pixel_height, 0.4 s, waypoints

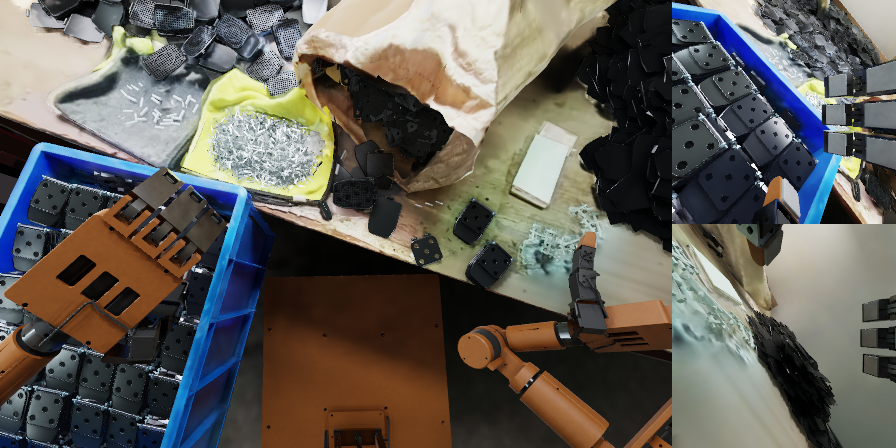R 499 533 58, 0 38 93, -100 -1 0, 114, tips -129 -30 147, -227 -163 110, -205 -195 107, -177 -221 95. L -244 503 43, -30 93 21, 0 -22 98, 64, tips -132 54 133, -157 128 129, -133 156 129, -106 179 117. Camera 636, 1 98 17, 100 -1 0

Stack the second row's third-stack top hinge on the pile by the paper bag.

R623245103i501500501m501500501r500500500 L114260136504486494499t500499500i500500500m500500500
